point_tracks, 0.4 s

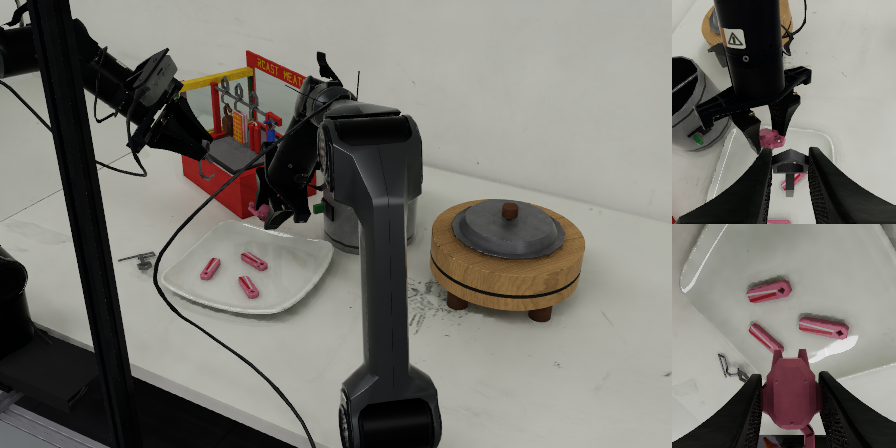R -101 -16 1173, -39 65 65, 40 75 -52, 32. L -188 -110 1072, 77 56 30, -21 67 -71, 21. Camera 711, 0 -87 -50
0: (297.3, 156.7, 1.095)
1: (263.0, 200.4, 1.186)
2: (275.2, 226.5, 1.159)
10: (125.3, 90.6, 1.036)
11: (194.5, 153.3, 1.058)
12: (204.5, 135.4, 1.087)

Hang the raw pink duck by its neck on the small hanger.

0: (304.2, 152.0, 1.069)
1: (261.3, 198.4, 1.149)
2: (261.7, 208.7, 1.136)
10: (125.5, 90.5, 1.036)
11: (197.3, 148.6, 1.065)
12: (202.2, 139.9, 1.079)
